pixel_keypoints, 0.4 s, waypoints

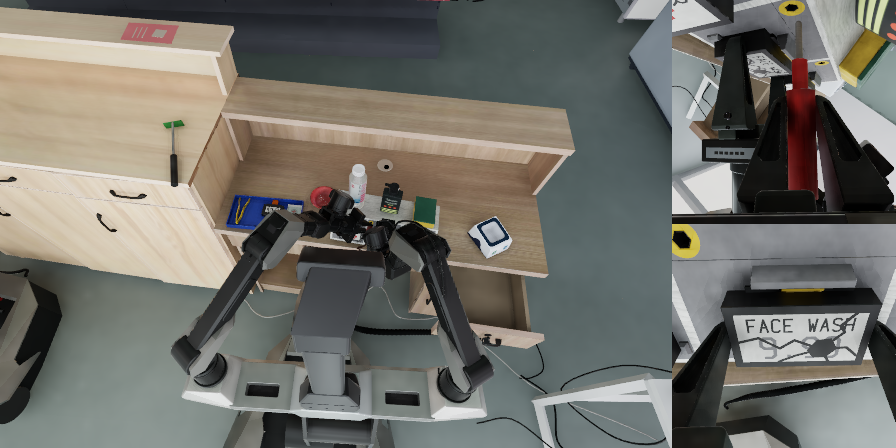R 163 54 1203, 16 -32 93, 98 17 -11, 76. L 104 11 1146, 74 9 67, 44 -82 -36, 15. Camera 1104, -1 -51 -86

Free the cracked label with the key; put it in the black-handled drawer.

R546545500540522498556525502 L506501505534502507530510503
